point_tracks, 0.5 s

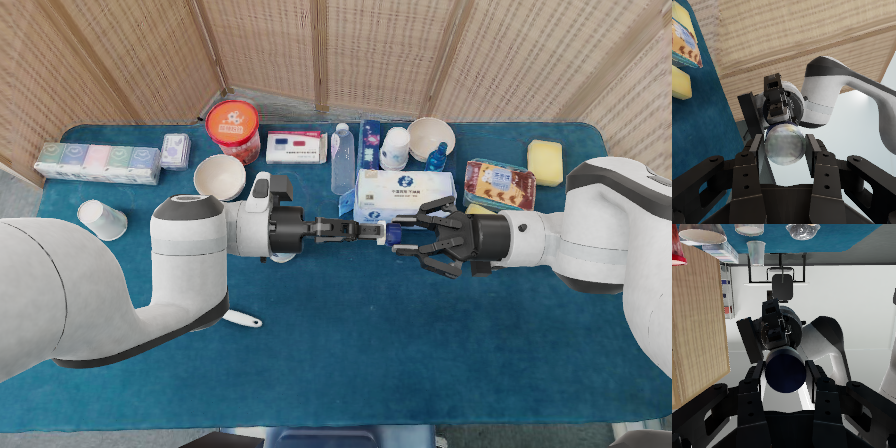R 107 18 622, -100 -3 -1, -2 93 -36, 35. L 55 13 621, 100 3 0, 0 -10 -99, 36. Camera 858, 1 -36 -93
0: (479.0, 237.3, 0.623)
1: (402.9, 219.0, 0.632)
2: (404.2, 251.9, 0.612)
10: (295.1, 229.9, 0.621)
11: (372.5, 230.6, 0.593)
12: (369.2, 233.5, 0.649)

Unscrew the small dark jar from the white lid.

0: (484.2, 237.6, 0.622)
1: (408.3, 230.1, 0.626)
2: (408.9, 242.0, 0.619)
10: (293.3, 231.2, 0.620)
11: (369.4, 226.7, 0.617)
12: (368.8, 238.8, 0.623)
